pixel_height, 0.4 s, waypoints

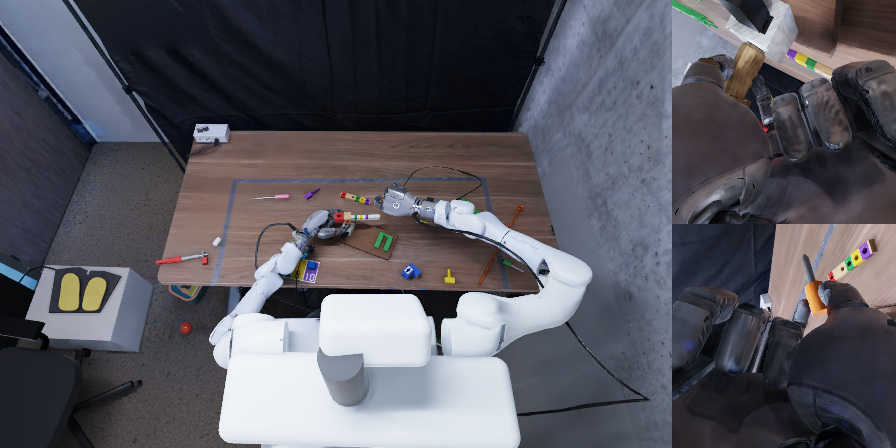R 145 1150 728, -15 64 76, 89 42 -18, 14, tips -47 -154 236, -46 -176 236, -25 -147 137, -3 -149 133, 15 -155 126. L 12 1249 689, 86 50 8, -9 0 100, 20, tips -69 152 225, -70 181 226, -35 153 129, -16 156 127, 5 164 120. Camera 1321, -2 88 48, 100 2 0

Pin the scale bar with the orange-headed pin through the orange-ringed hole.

R360222163510488521486 L347223072500500500480r500500500
